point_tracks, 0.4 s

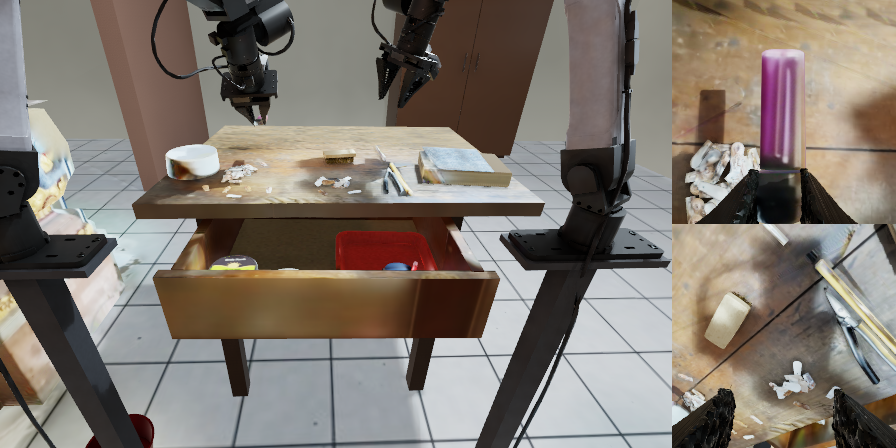R 117 -262 715, -29 80 53, 70 55 -46, 50. L -161 -218 716, -1 49 87, 100 -7 5, 21. Camera 286, 2 -87 -50
0: (416.1, 34.3, 0.652)
1: (379.6, 91.2, 0.731)
2: (405.7, 104.2, 0.699)
10: (245.6, 67.4, 0.611)
11: (268.4, 118.0, 0.717)
12: (248.5, 119.2, 0.715)

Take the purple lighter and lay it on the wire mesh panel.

0: (402.8, 36.6, 0.661)
1: (367.3, 94.8, 0.726)
2: (386.7, 102.2, 0.674)
10: (254.6, 54.6, 0.590)
11: (285.9, 108.6, 0.688)
12: (270.5, 108.0, 0.698)
